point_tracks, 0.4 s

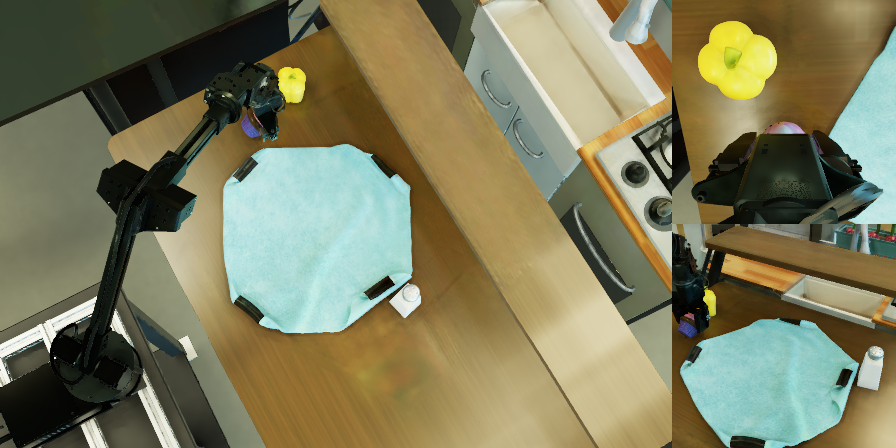R -118 -165 1386, 0 24 97, 47 86 -21, 50. Camera 1322, 0 -27 -96
0: (254.4, 89.1, 1.270)
1: (251.2, 100.7, 1.394)
2: (271.0, 137.7, 1.379)

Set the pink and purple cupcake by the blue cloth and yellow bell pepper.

0: (253.1, 88.4, 1.270)
1: (252.2, 104.3, 1.392)
2: (267.6, 132.7, 1.380)
